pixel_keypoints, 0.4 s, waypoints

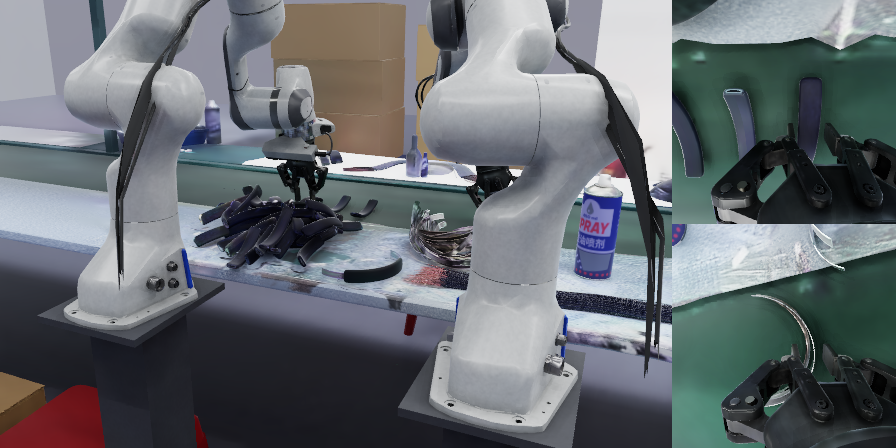R 383 -12 1450, 14 99 -6, -82 15 55, 34. L -81 -68 1634, 7 89 45, -91 -12 38, 40. Camera 449, 0 -95 -30

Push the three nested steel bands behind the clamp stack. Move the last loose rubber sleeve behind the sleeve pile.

R653388494668463506648466503 L465389498458451499482455497
